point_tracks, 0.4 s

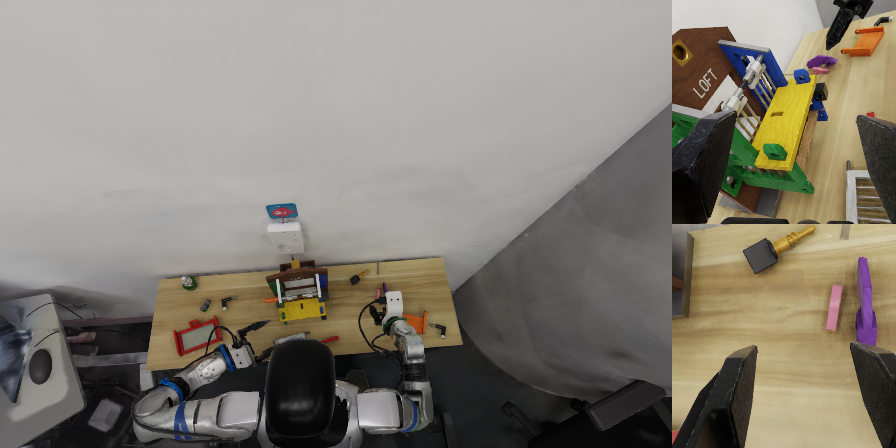R 134 260 1119, -27 -25 93, 96 -1 28, 49. L -172 298 961, 83 -37 43, 38 92 7, 63. Camera 1205, 2 -43 -90
0: (395.2, 327.2, 1.007)
1: (368.6, 308.0, 1.109)
2: (389.0, 306.4, 1.128)
10: (229.2, 359.0, 0.910)
11: (277.9, 349.2, 0.964)
12: (265.7, 321.1, 0.958)

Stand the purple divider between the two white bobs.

0: (400.5, 323.6, 1.012)
1: (379.9, 304.8, 1.126)
2: (401.8, 302.7, 1.130)
10: (229.2, 359.1, 0.910)
11: (277.9, 349.3, 0.964)
12: (265.6, 321.0, 0.958)
